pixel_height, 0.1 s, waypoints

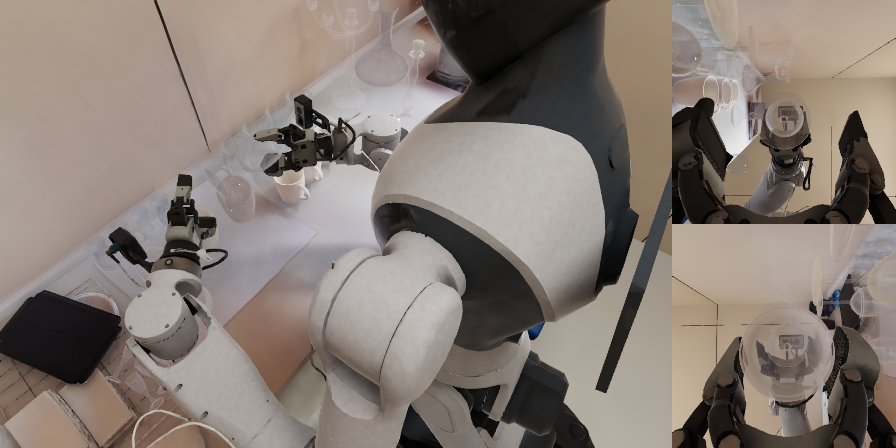R -152 530 592, -100 1 -7, 1 100 0, 69. L -260 529 465, -6 1 100, 0 -100 1, 95. Camera 815, 0 79 61, 100 0 0

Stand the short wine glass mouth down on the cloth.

R261150287500500501477 L193198287500500501501
